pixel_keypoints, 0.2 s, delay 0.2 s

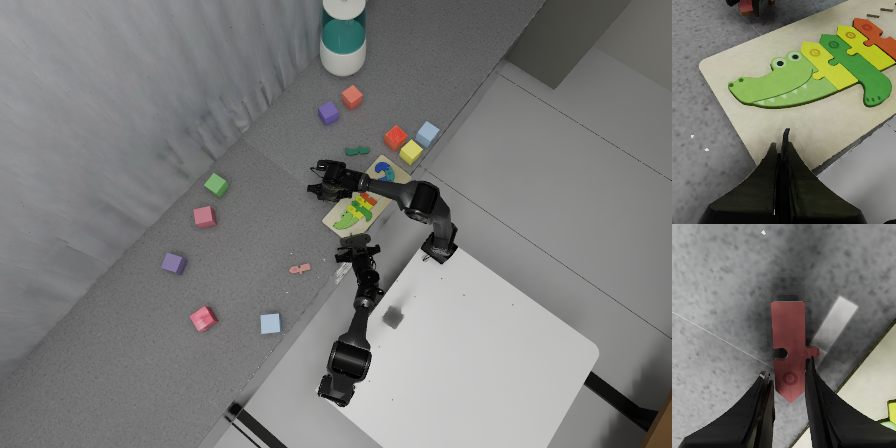R -27 -93 1417, -10 14 99, 99 15 8, 20. L 53 54 1386, -23 -54 81, 97 -23 12, 0. Camera 1365, 0 -27 -96

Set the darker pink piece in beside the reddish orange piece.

R494446495486454496494459495 L526558501519524501513527501
